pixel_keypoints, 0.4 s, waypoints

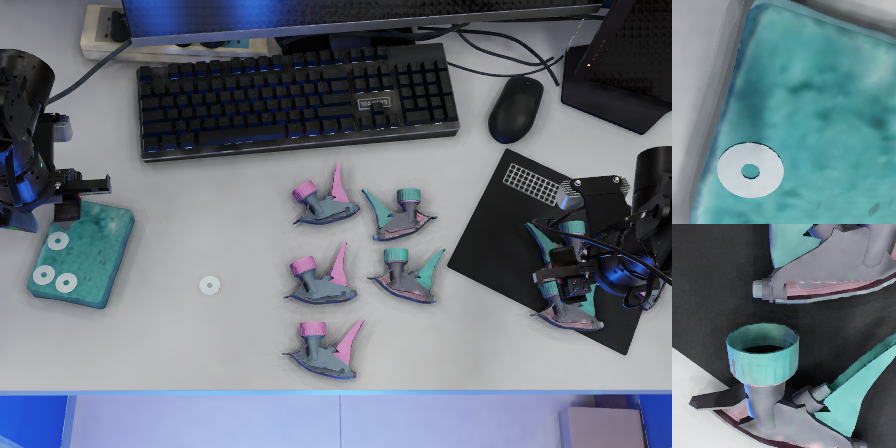R 285 66 853, -11 27 96, 98 -13 15, 43. L -334 0 858, -7 44 90, 99 -7 11, 32. Camera 870, 7 -44 -90

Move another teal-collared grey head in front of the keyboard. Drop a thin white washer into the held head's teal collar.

R762568592694604581744591580 L194453558247521551200525550
